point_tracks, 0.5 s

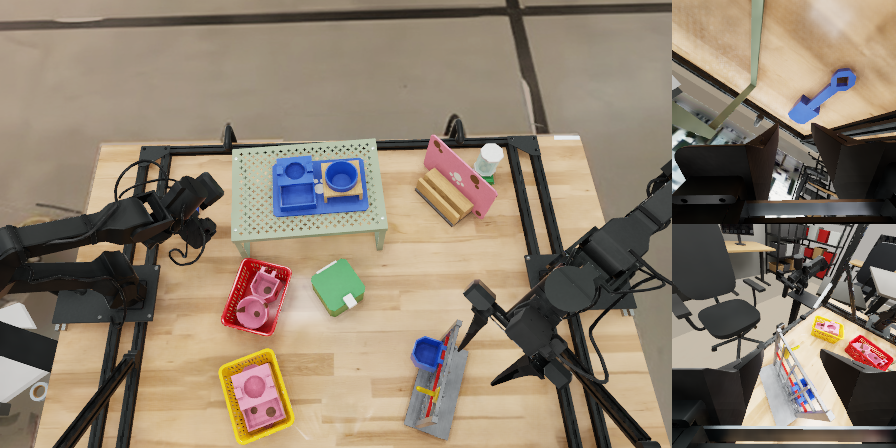R 220 212 728, -65 72 24, -69 -70 21, 64. L -319 -56 1065, 6 -31 95, -80 56 23, 36. Camera 1020, -2 -43 -90
0: (539.6, 309.9, 0.699)
1: (500.9, 383.7, 0.719)
2: (459.6, 341.9, 0.736)
10: (172.8, 214.9, 0.951)
11: (184.5, 206.3, 1.071)
12: (202.7, 192.0, 1.058)

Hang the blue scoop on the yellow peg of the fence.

0: (539.7, 310.0, 0.699)
1: (501.3, 384.0, 0.719)
2: (459.6, 341.9, 0.737)
10: (173.6, 218.6, 0.965)
11: (181.6, 207.8, 1.083)
12: (203.1, 198.7, 1.075)
